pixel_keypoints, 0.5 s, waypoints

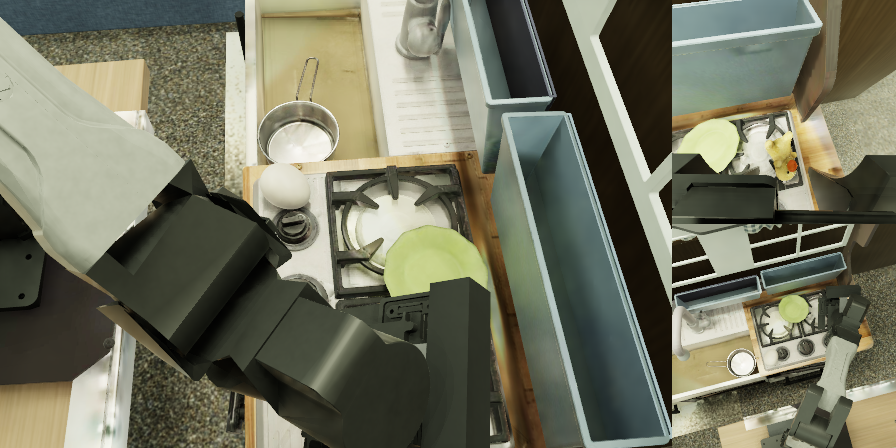R 36 148 463, 63 42 65, -12 89 -45, 73. Camera 524, -1 -46 -89

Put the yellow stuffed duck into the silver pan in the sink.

R479730503580697504574868505
